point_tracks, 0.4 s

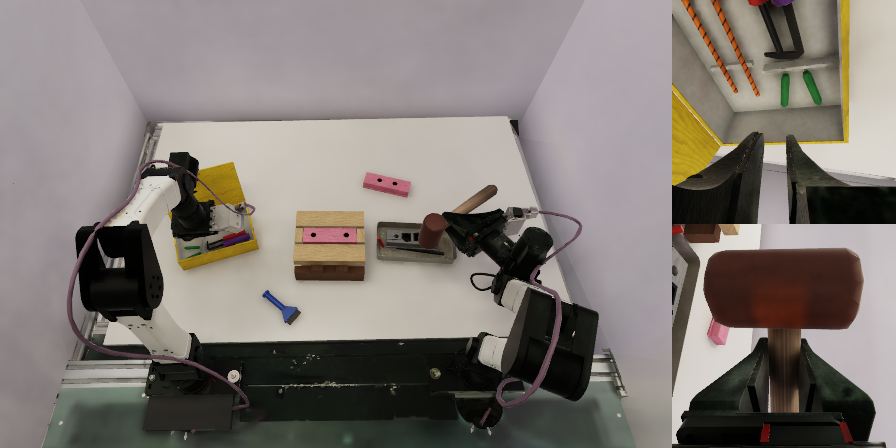R 255 -9 913, -55 -66 52, -6 -59 -81, 25. L -359 23 999, 0 41 91, 8 91 -41, 19. Camera 944, 0 -52 -85
0: (488.9, 257.3, 0.850)
1: (447.7, 225.9, 0.931)
2: (451.1, 213.9, 0.895)
10: (172.0, 211.9, 0.890)
11: (189.6, 240.8, 0.991)
12: (190.7, 226.3, 1.007)

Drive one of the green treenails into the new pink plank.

0: (488.9, 257.3, 0.850)
1: (448.6, 222.7, 0.921)
2: (450.2, 217.2, 0.904)
10: (172.3, 213.0, 0.892)
11: (188.9, 242.2, 0.992)
12: (190.2, 228.0, 1.008)
